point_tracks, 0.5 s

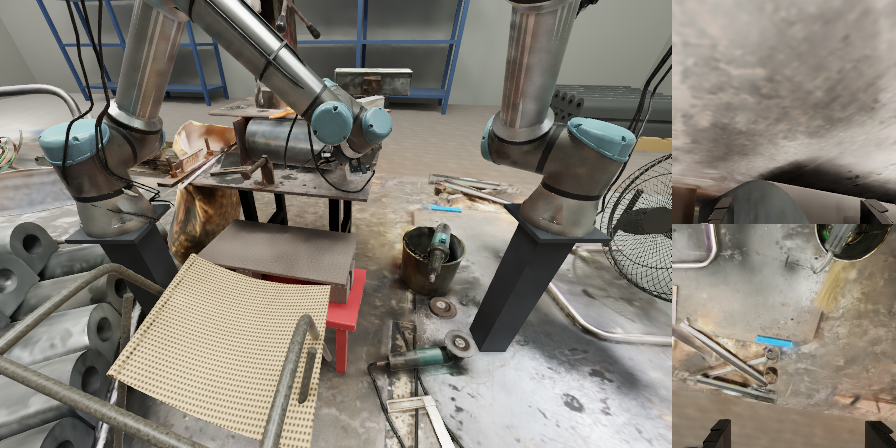R 607 -567 749, 0 45 89, -100 1 0, 88. L -23 -203 900, -39 9 92, -90 16 -40, 82. Camera 379, 0 -82 -57
0: (588.3, -34.2, 0.642)
1: (571.6, 21.9, 0.749)
2: (533.2, 22.2, 0.749)
10: (344.3, 151.9, 0.790)
11: (315.1, 164.8, 0.879)
12: (342.9, 162.8, 0.920)

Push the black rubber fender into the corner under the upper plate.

10: (344.5, 150.3, 0.801)
11: (315.3, 163.1, 0.889)
12: (342.3, 161.1, 0.931)
